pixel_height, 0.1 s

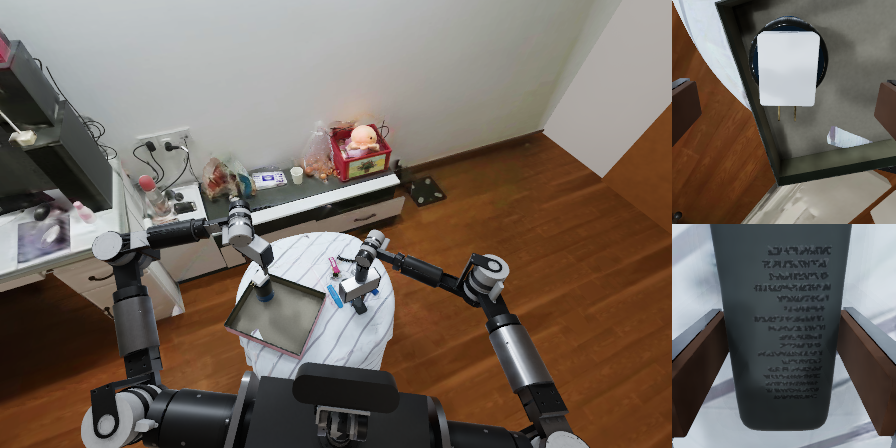R 111 1146 540, 0 100 0, 89 0 46, 43. L -240 957 571, 0 100 0, 82 0 -57, 73. Camera 1165, 2 78 62, 100 -3 0

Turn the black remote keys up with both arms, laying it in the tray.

R357299034500500500457 L257266208500500500501
